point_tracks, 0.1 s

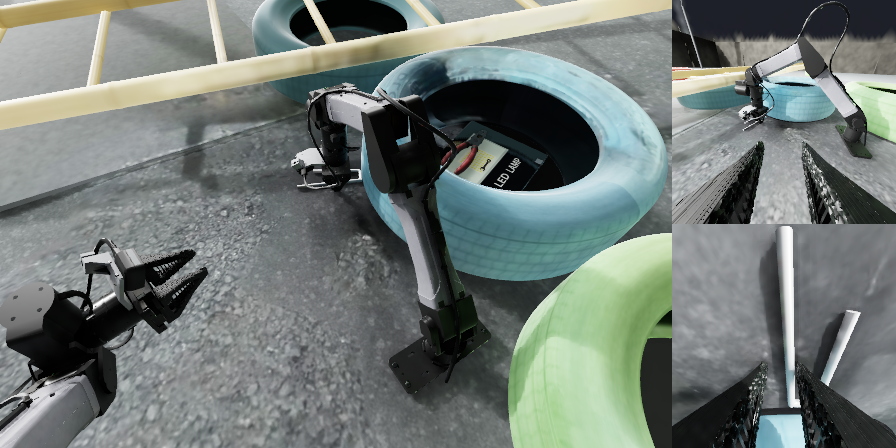R 1 -104 943, 3 57 82, -7 -82 57, 33. L -215 62 559, 76 -52 39, 65 60 -46, 42. Camera 709, 0 -60 -80
0: (334.9, 148.2, 0.844)
1: (337.3, 191.1, 0.927)
2: (335.8, 175.1, 0.958)
10: (113.8, 314.4, 0.512)
11: (202.9, 279.1, 0.544)
12: (183.4, 252.2, 0.573)

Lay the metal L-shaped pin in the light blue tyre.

0: (335.2, 149.2, 0.848)
1: (336.7, 190.4, 0.935)
2: (335.3, 175.4, 0.962)
10: (113.7, 314.4, 0.512)
11: (202.9, 279.2, 0.544)
12: (183.4, 252.1, 0.573)
